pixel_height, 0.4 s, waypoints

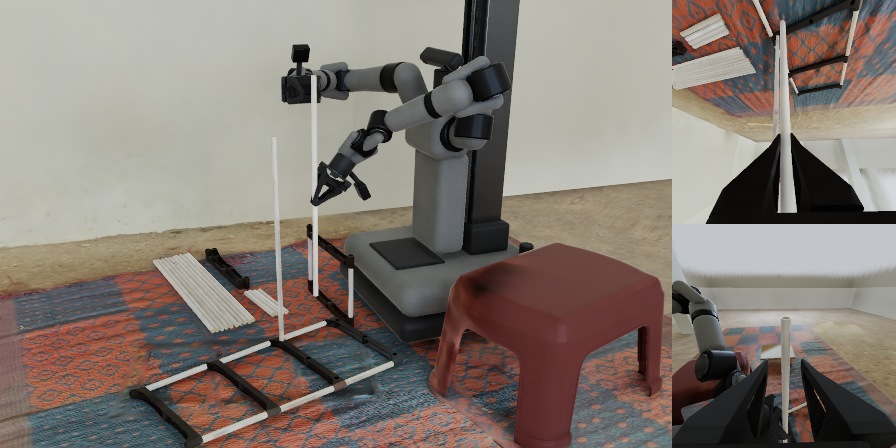R -62 290 1720, 31 -1 -95, -95 -1 -31, 39. L -51 554 1685, -59 78 -19, 30 -1 -95, 11. Camera 966, 0 34 94, 100 0 0

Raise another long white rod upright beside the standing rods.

R303136556518500508501 L311219382503501492489
